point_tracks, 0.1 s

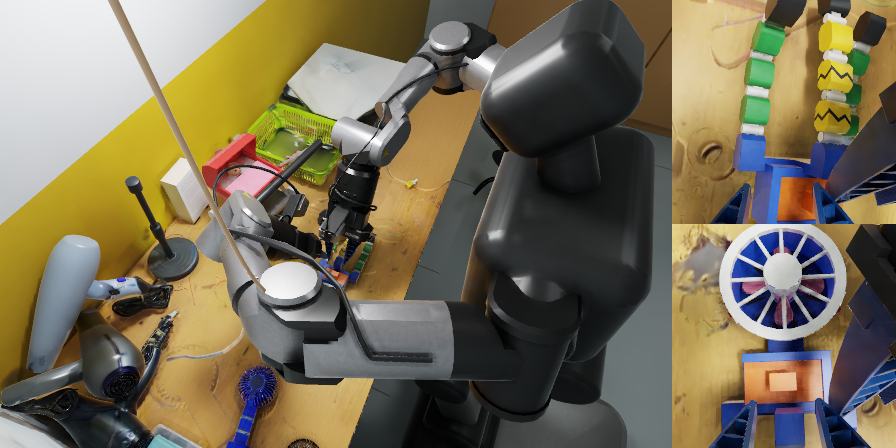R 4 77 916, -19 86 47, -91 -34 25, 31. L -43 77 927, 50 24 83, 87 -6 -50, 32. Camera 866, 0 -59 -81
0: (348.4, 211.7, 0.860)
1: (347.9, 261.8, 0.910)
2: (327.5, 253.8, 0.923)
10: (286.3, 247.1, 0.827)
11: (327.1, 257.1, 0.914)
12: (308.1, 257.4, 0.940)

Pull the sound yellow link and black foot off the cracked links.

0: (351.7, 206.1, 0.871)
1: (350.5, 257.1, 0.916)
2: (329.9, 249.1, 0.929)
10: (288.5, 247.7, 0.824)
11: (328.9, 256.0, 0.913)
12: (309.0, 255.5, 0.939)
